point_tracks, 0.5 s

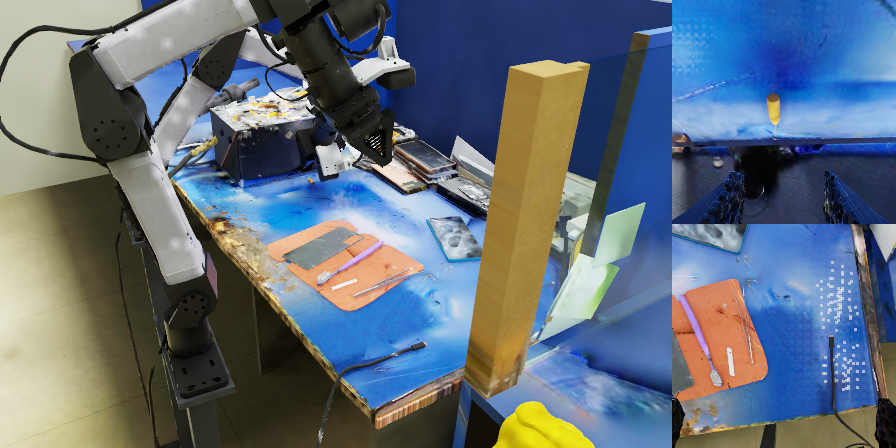R 44 -109 793, 45 66 60, 39 46 -80, 94. L -58 -147 1356, -28 51 81, -87 22 -44, 40. Camera 606, 0 -87 -50
0: (328.2, 74.1, 0.721)
1: (351.1, 131.5, 0.838)
2: (387.0, 160.4, 0.747)
10: (325.1, 129.1, 1.259)
11: (300.0, 164.1, 1.343)
12: (322.7, 159.8, 1.370)

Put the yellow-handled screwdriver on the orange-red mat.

10: (322.7, 143.3, 1.293)
11: (299.4, 177.1, 1.377)
12: (321.4, 172.3, 1.403)
